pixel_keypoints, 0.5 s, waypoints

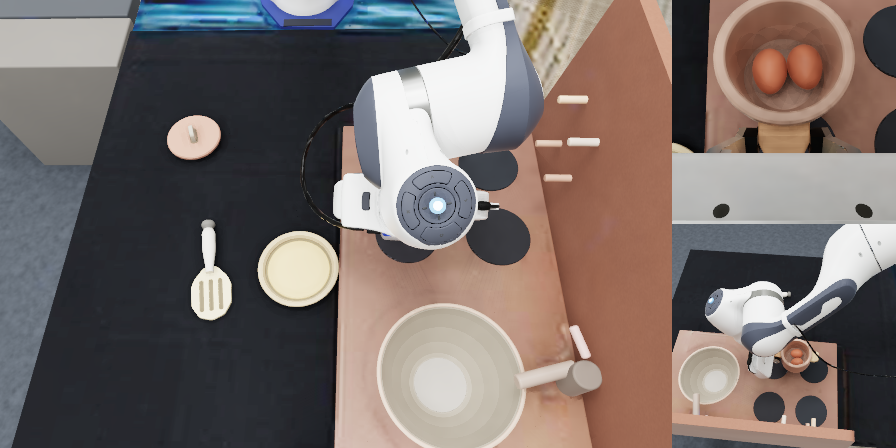R 99 -32 701, 4 -6 100, 100 4 -4, 36. Camera 737, -2 -46 -89

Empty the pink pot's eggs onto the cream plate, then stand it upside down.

R578468491560467491575467494
